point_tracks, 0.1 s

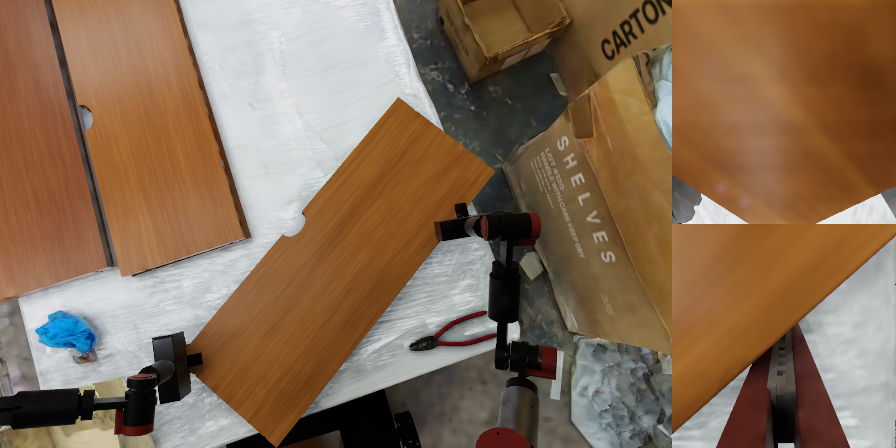R 312 4 1176, 6 -1 100, 98 -17 -6, 0. L -369 332 1135, -4 14 99, 17 98 -13, 51. Camera 1191, 0 -15 -99
0: (468.6, 226.2, 1.056)
1: (453.9, 226.1, 1.177)
2: (461.7, 224.8, 1.176)
10: (171.6, 366.2, 1.017)
11: (188.9, 373.0, 1.130)
12: (185.1, 343.7, 1.140)

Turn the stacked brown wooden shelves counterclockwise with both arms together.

0: (457.8, 214.3, 1.062)
1: (443.1, 213.1, 1.182)
2: (450.9, 211.7, 1.182)
10: (178.4, 368.6, 1.015)
11: (196.4, 374.5, 1.129)
12: (192.1, 346.5, 1.138)
